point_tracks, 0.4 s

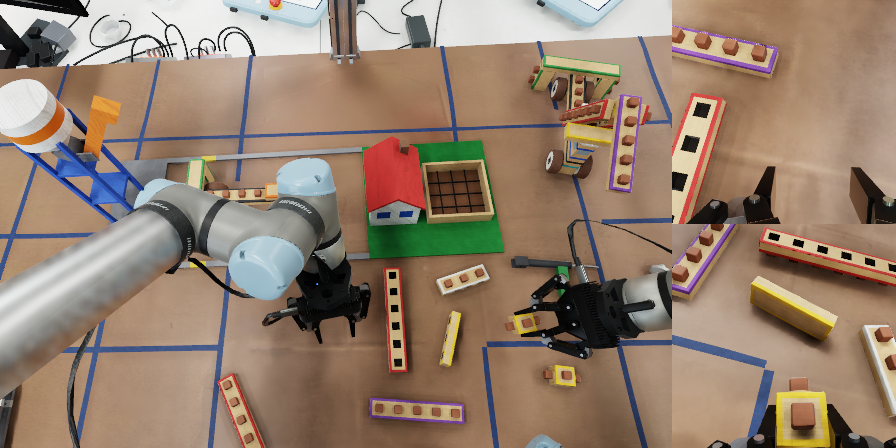R 328 172 751, -59 32 74, -21 -95 25, 32. L 0 191 757, 13 81 57, -98 19 -4, 52. Camera 828, -5 -41 -91
0: (597.0, 311.0, 0.662)
1: (530.0, 338.1, 0.745)
2: (520.6, 308.1, 0.757)
10: (326.0, 283.0, 0.689)
11: (315.8, 337.5, 0.756)
12: (356.2, 329.4, 0.759)

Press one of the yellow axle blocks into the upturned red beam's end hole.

0: (592.5, 309.2, 0.661)
1: (523.1, 326.3, 0.749)
2: (519.0, 315.0, 0.752)
10: (305.5, 296.6, 0.679)
11: (299.0, 350.3, 0.747)
12: (339.5, 339.9, 0.751)
